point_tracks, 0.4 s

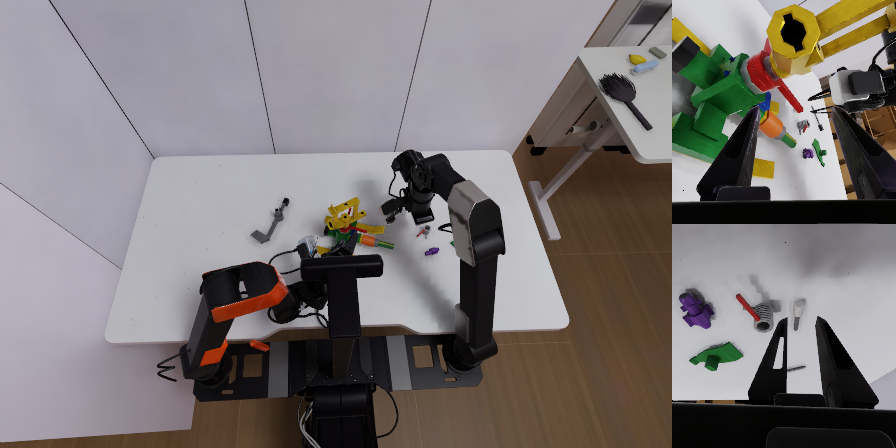R 226 -26 1003, 11 36 93, -25 -89 37, 22. L 32 39 914, 43 -68 59, 52 -34 -78, 59. Camera 921, 1 -49 -87
0: (420.1, 196.9, 0.892)
1: (418.1, 221.6, 0.995)
2: (413.1, 208.5, 1.011)
10: (327.9, 274.6, 0.843)
11: (357.1, 234.2, 0.883)
12: (340.4, 243.6, 0.945)

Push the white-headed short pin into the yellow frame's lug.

0: (416.3, 192.5, 0.913)
1: (420.7, 219.5, 1.008)
2: (415.4, 207.4, 1.028)
10: (327.9, 274.7, 0.844)
11: (357.3, 234.2, 0.883)
12: (340.3, 243.7, 0.945)
